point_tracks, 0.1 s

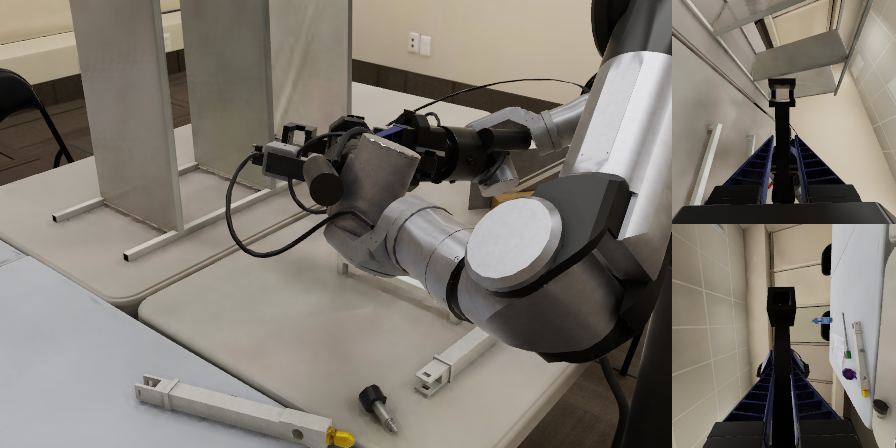R 35 -103 1074, -82 1 -57, -17 95 26, 22. L 4 -104 1048, -16 -29 94, 16 -95 -26, 33. Camera 640, 0 -89 -45
0: (422.8, 156.4, 1.143)
1: (363.0, 138.6, 1.069)
2: (357.8, 167.0, 1.080)
10: (354.2, 168.9, 0.934)
11: (341.9, 132.0, 1.041)
12: (335.8, 168.5, 1.055)

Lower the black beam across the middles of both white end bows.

0: (422.9, 156.3, 1.143)
1: (361.6, 146.1, 1.072)
2: (359.1, 159.6, 1.077)
10: (355.4, 170.6, 0.930)
11: (342.9, 133.2, 1.036)
12: (336.7, 170.0, 1.050)
